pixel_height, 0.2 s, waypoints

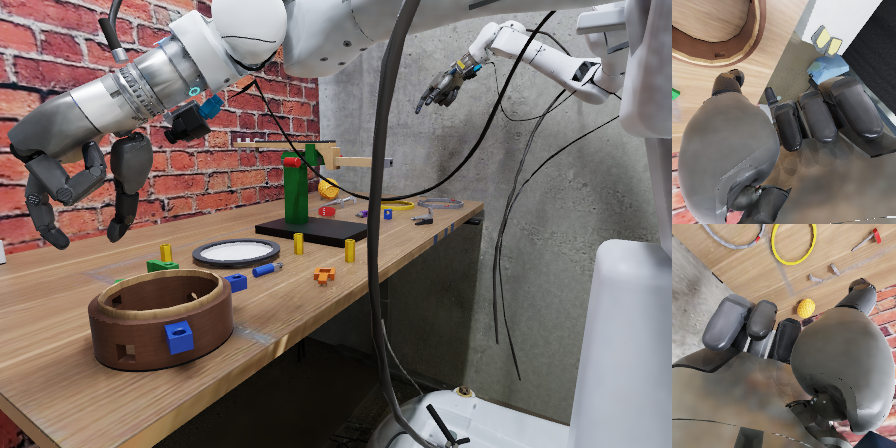R 313 -102 1357, -33 92 -20, 8 -19 -98, 95, tips -81 -110 227, -78 -230 224, -30 -140 134, -6 -137 139, 10 -146 127. L -268 103 401, 0 100 2, -79 1 -61, 35, tips -59 149 219, -60 194 219, -28 153 120, -7 157 116, 12 161 110. Camera 242, 0 22 98, 100 0 0

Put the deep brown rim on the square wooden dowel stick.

R427109344499500499500 L090256117499500500501
